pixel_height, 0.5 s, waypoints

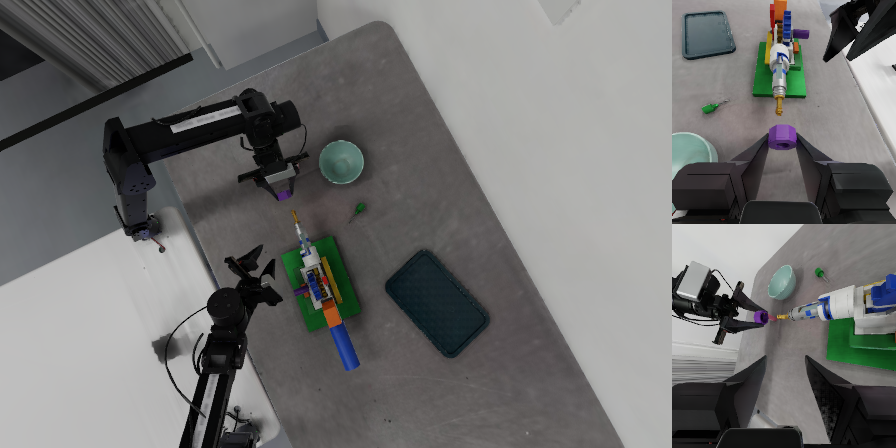R -168 793 11, 24 57 78, 41 67 -62, 50. L -131 820 167, 19 73 -65, -93 -7 -36, 33. Camera 936, 0 99 11, 100 0 0

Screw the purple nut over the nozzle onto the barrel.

R265256143500500500501 L288200106501501505467
